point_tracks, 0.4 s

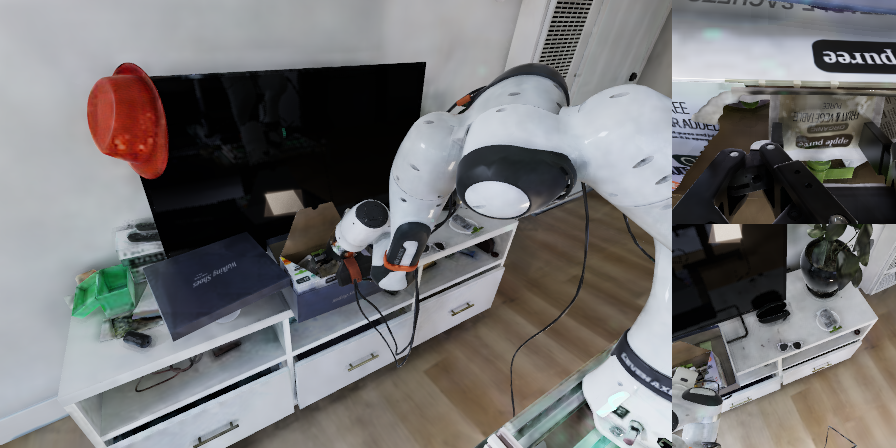R -27 115 991, -31 41 86, -85 28 -45, 58. Camera 1229, 1 -85 -53
0: (339.7, 247.9, 0.889)
1: (337.9, 257.6, 1.009)
2: (315.9, 266.2, 0.974)

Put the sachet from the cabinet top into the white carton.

0: (338.9, 250.8, 0.895)
1: (330.7, 262.3, 1.006)
2: (319.9, 266.3, 0.988)
